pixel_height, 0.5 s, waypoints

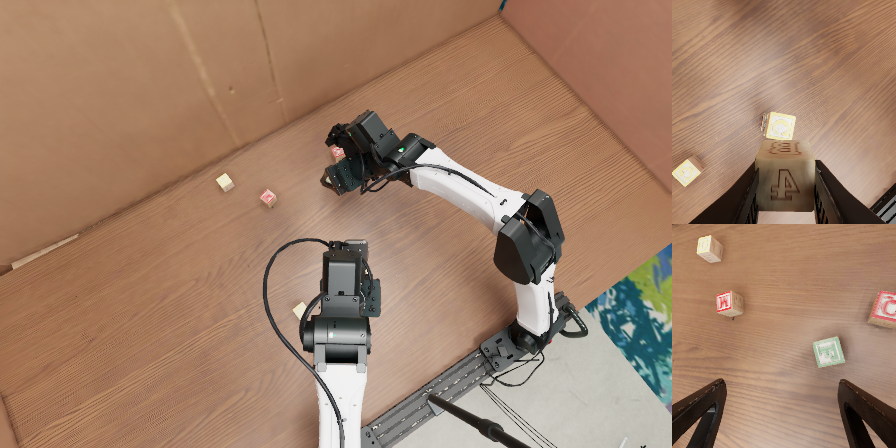R 1 832 382, -58 80 16, 67 36 65, 72. L 42 752 122, 20 87 44, 98 -20 -6, 29. Camera 958, 0 95 30, 100 0 0

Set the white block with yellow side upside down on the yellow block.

R332169081530477470501 L362281184477523526489
